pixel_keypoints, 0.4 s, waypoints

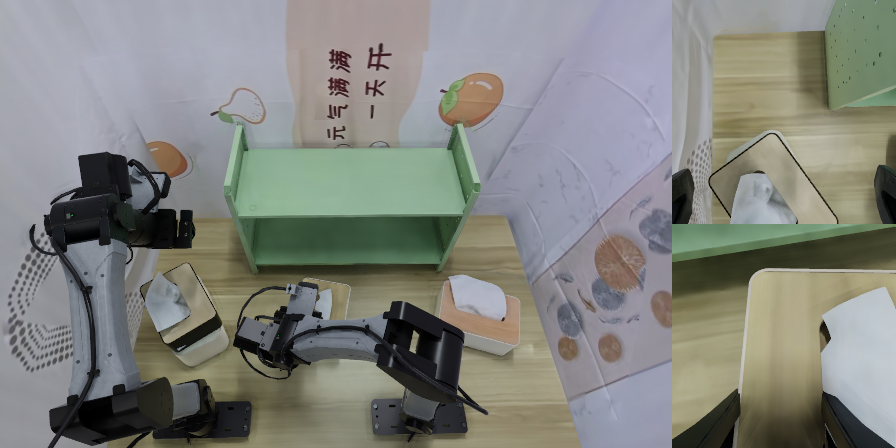R -73 203 902, 9 -19 98, 99 14 -7, 43. L -324 13 743, -1 7 100, 100 0 1, 98. Camera 951, 1 -57 -82

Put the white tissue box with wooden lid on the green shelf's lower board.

R457663484464619481473620484 L298504500
